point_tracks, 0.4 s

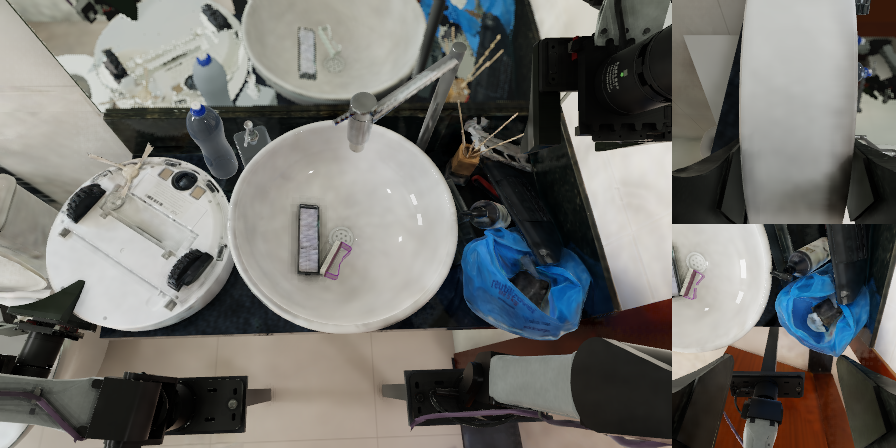R 261 -96 458, -4 -4 100, 100 -3 4, 84. L -483 130 777, 15 -89 42, 3 -42 -91, 65. Camera 811, 2 -37 -93
0: (652.1, 116.1, 0.338)
1: (520.7, 140.9, 0.456)
2: (609.6, 138.9, 0.460)
10: (58.9, 355.3, 0.726)
11: (74.0, 285.1, 0.739)
12: (97.6, 297.0, 0.816)

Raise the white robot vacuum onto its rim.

0: (652.1, 116.2, 0.338)
1: (520.2, 141.1, 0.456)
2: (610.0, 139.1, 0.460)
10: (46.9, 357.5, 0.699)
11: (71.8, 288.2, 0.735)
12: (83.6, 295.5, 0.774)
